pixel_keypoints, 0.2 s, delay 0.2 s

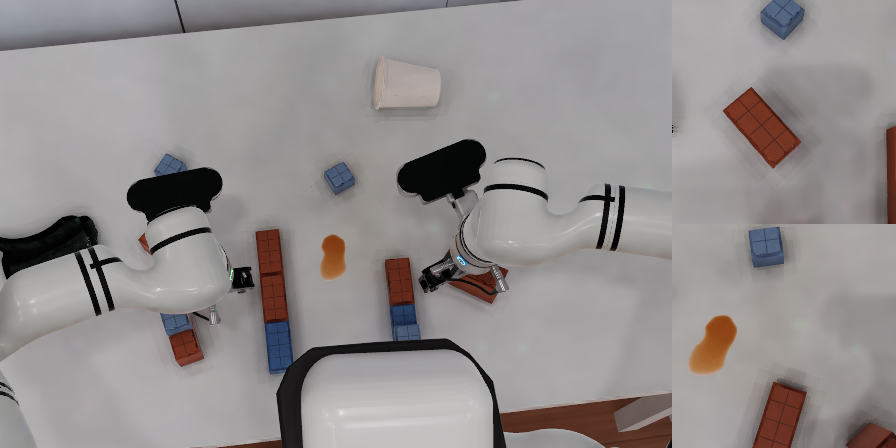R 144 61 1120, -4 25 97, 91 -40 14, 46. L -145 80 1120, -3 17 98, 98 -18 6, 47. Camera 1162, 0 -35 -94

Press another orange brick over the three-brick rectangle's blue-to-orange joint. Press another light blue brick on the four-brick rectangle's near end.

R663536500620597497663547501 L350600489392614490335635488
